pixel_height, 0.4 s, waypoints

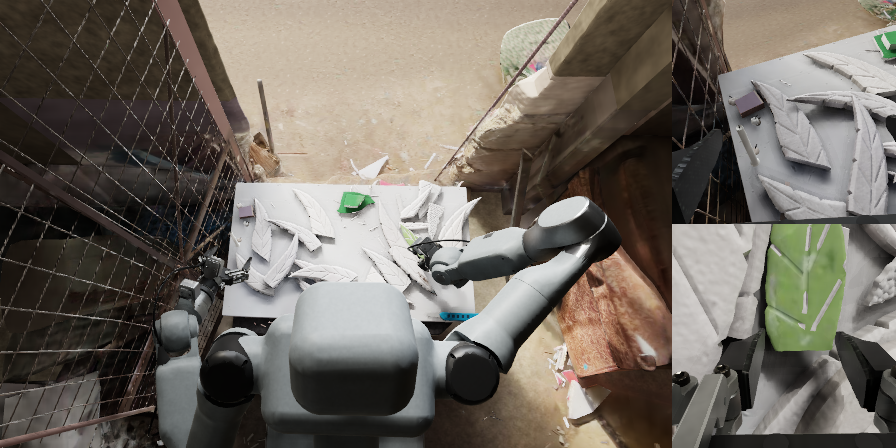R 283 1368 340, 5 94 33, 68 -28 68, 49. L -301 1172 301, 26 58 77, 95 -2 -31, 100. Camera 1389, -1 95 31, 100 1 0

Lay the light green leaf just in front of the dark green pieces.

R427254020501500500486
